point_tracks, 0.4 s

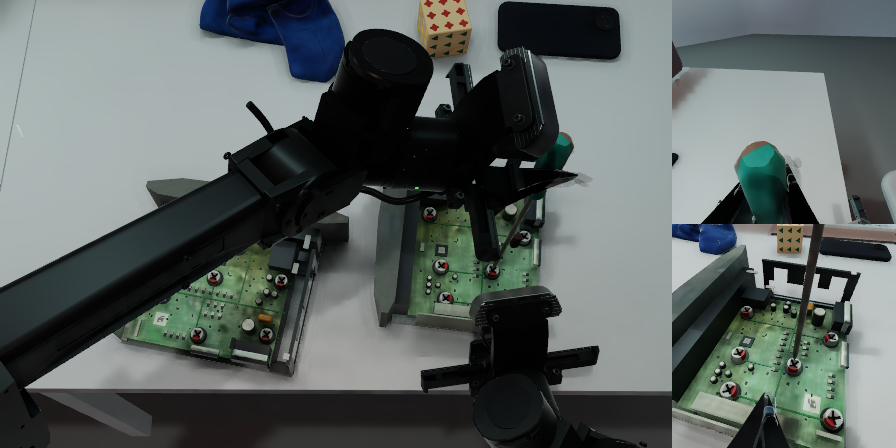R 159 91 814, -12 -66 74, 99 -13 4, 0. L 180 -48 638, 96 5 27, 7 92 -40, 20. Camera 847, -2 -38 -93
0: (523.1, 406.8, 0.724)
1: (479.1, 312.4, 0.813)
2: (497.9, 309.7, 0.814)
10: (418.6, 154.4, 0.606)
11: (560.2, 186.5, 0.630)
12: (551.5, 143.3, 0.646)

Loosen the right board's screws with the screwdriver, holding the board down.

0: (523.9, 410.8, 0.729)
1: (479.4, 319.5, 0.820)
2: (498.1, 316.5, 0.821)
10: (417.8, 158.7, 0.611)
11: (556.2, 179.5, 0.639)
12: (551.9, 157.9, 0.647)
